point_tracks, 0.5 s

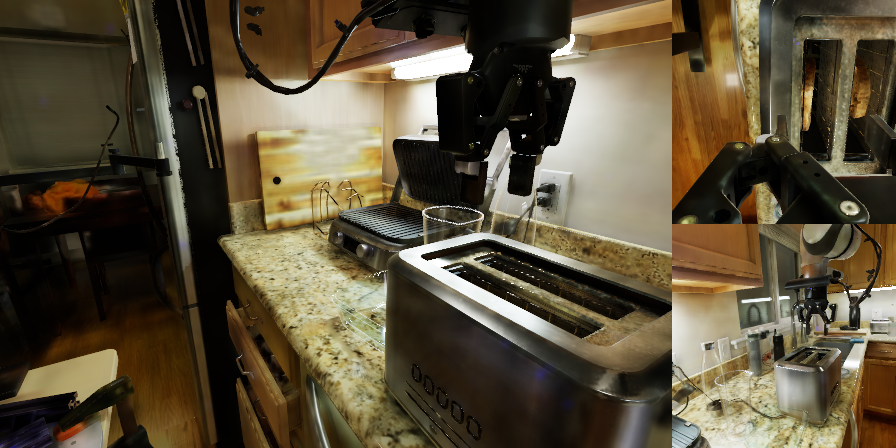R 146 -31 309, 2 95 31, 89 -16 44, 60. Camera 351, -2 -95 -30
0: (515.2, 43.4, 0.273)
1: (464.5, 195.4, 0.292)
2: (524.4, 185.5, 0.327)

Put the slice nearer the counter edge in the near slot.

0: (517.7, 41.5, 0.272)
1: (467.0, 194.2, 0.291)
2: (526.7, 184.2, 0.326)
